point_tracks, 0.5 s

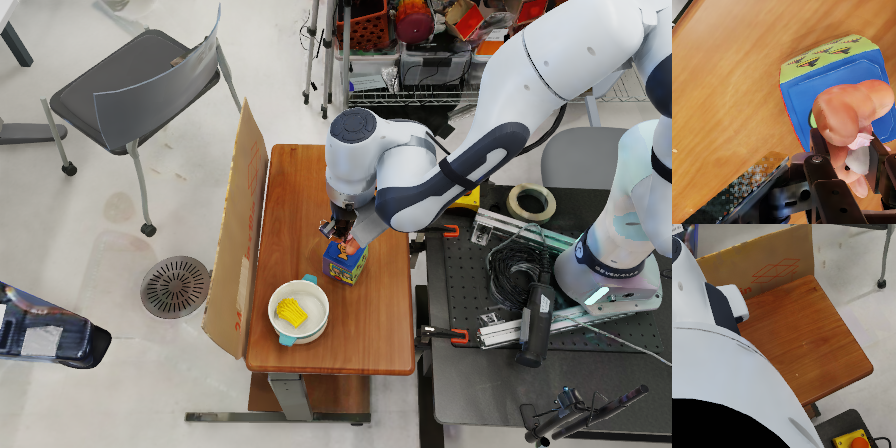R 25 20 1098, -1 49 87, -74 58 -33, 24. Camera 1081, -1 -52 -85
0: (349.9, 203.0, 0.994)
1: (356.0, 227.5, 1.105)
2: (340.3, 240.0, 1.091)

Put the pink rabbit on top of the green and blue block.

0: (347.6, 206.7, 1.002)
1: (350.1, 235.5, 1.108)
2: (343.1, 241.2, 1.101)
